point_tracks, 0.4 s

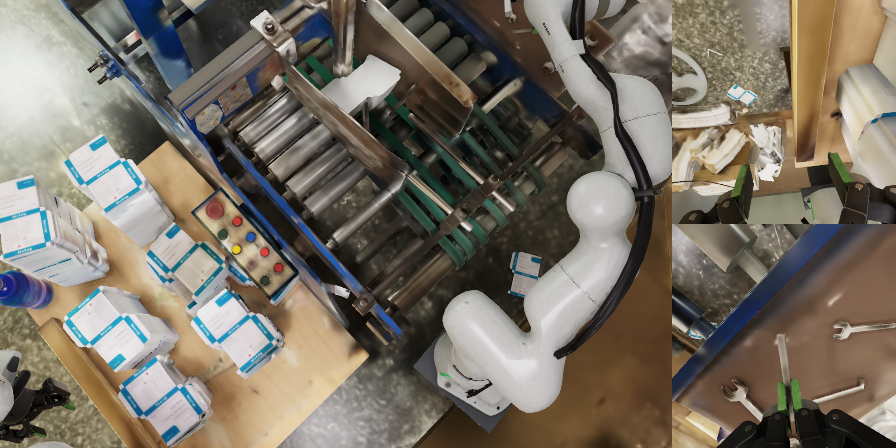R 471 -458 1327, 4 20 98, -9 -98 20, 6. L -594 416 1213, 30 52 80, 70 -69 18, 73. Camera 1468, 0 -26 -97
0: (555.4, -2.4, 1.209)
1: (538.7, 32.8, 1.324)
2: (536.9, 22.7, 1.329)
10: (15.3, 404.6, 1.116)
11: (74.7, 403.1, 1.221)
12: (40.3, 435.7, 1.204)

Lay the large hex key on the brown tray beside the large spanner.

0: (549.0, 7.4, 1.260)
1: (531.1, 42.5, 1.373)
2: (531.3, 35.1, 1.378)
10: (15.2, 404.7, 1.116)
11: (74.5, 403.2, 1.221)
12: (40.4, 435.7, 1.204)
